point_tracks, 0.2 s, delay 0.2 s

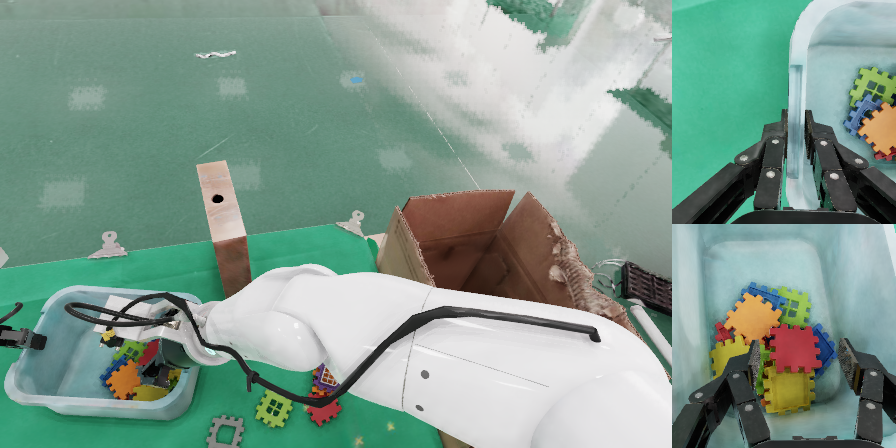R -296 198 644, -64 29 71, 17 -85 49, 64. L -468 183 621, -2 37 93, 100 4 0, 13. Camera 745, 10 -63 -77
0: (178.5, 341.2, 0.559)
1: (141.0, 374.3, 0.624)
2: (161.7, 321.7, 0.665)
10: (-31.2, 333.4, 0.509)
11: (44.2, 342.8, 0.621)
12: (22.5, 342.0, 0.620)

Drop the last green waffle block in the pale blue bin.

0: (177.4, 342.6, 0.558)
1: (139.6, 375.8, 0.622)
2: (160.5, 322.9, 0.664)
10: (-31.2, 333.4, 0.509)
11: (40.8, 342.7, 0.621)
12: (25.8, 342.1, 0.620)
